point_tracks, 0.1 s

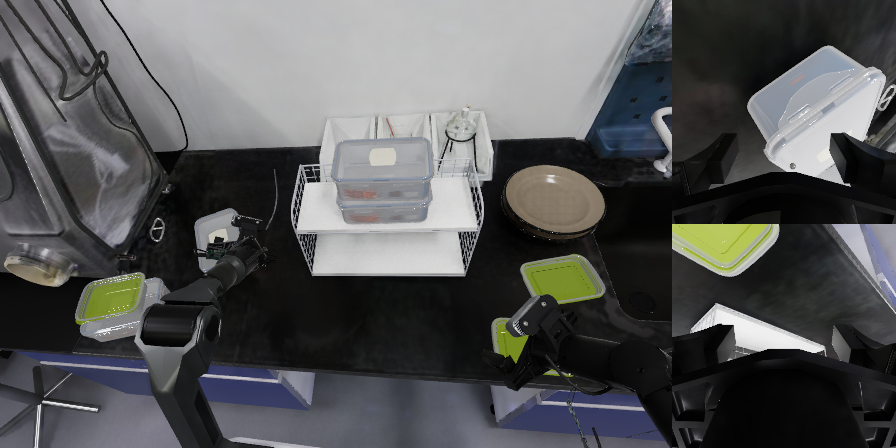R 304 204 622, -32 12 94, -77 54 -33, 86. L -256 77 941, -34 6 94, -92 -22 -32, 86. Camera 813, -13 -60 -79
0: (572.0, 354.4, 0.510)
1: (525.2, 320.0, 0.640)
2: (488.8, 359.0, 0.605)
10: (244.5, 253.8, 0.828)
11: (219.9, 248.9, 0.924)
12: (259.7, 256.7, 0.957)

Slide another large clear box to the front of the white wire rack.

0: (572.0, 354.4, 0.510)
1: (525.1, 320.0, 0.640)
2: (488.8, 359.1, 0.605)
10: (251.3, 268.2, 0.817)
11: (225.0, 263.7, 0.911)
12: (265.1, 271.4, 0.945)
